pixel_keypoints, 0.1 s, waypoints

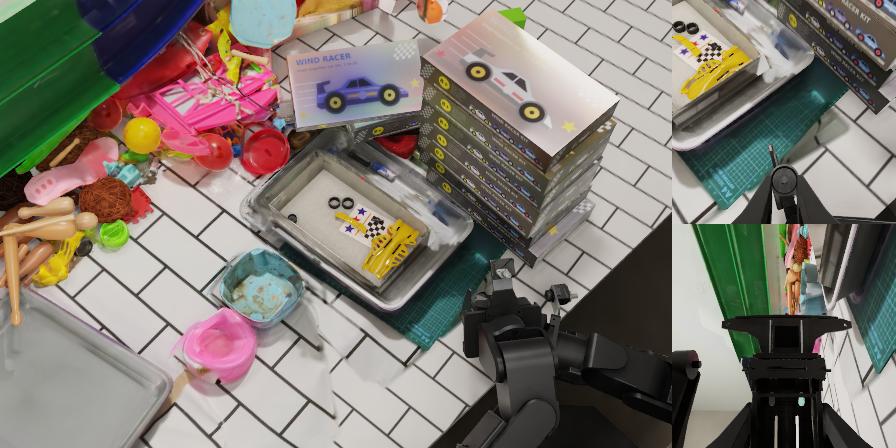R 224 158 1145, -95 -26 16, 1 51 86, 35. L 209 111 1098, -10 -34 94, 99 -11 6, 13. Camera 1151, 0 -51 -86

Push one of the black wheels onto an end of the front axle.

R732695500652656514650663487 L673682506654620505640622506
